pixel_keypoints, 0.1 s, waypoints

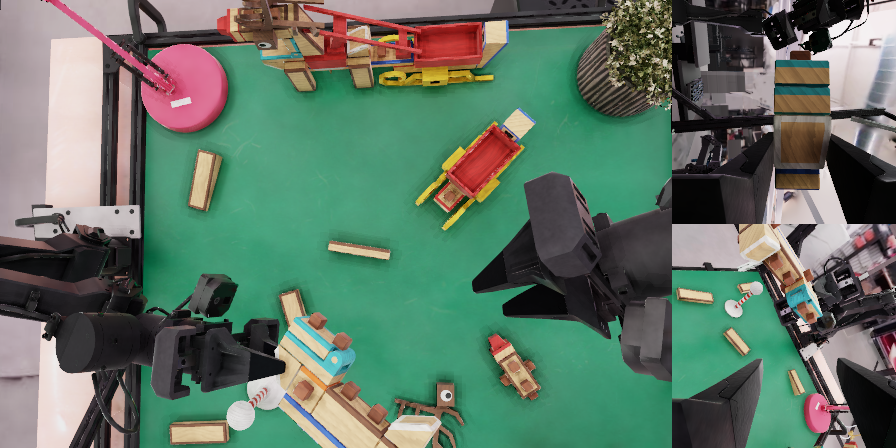R 133 56 408, -75 34 56, -65 -47 -59, 48. L -52 139 503, 90 3 -43, -42 -11 -90, 31. Camera 822, -13 -5 -99

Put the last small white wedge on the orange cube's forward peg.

R789572550649655528617631518 L355684503439712516459705490
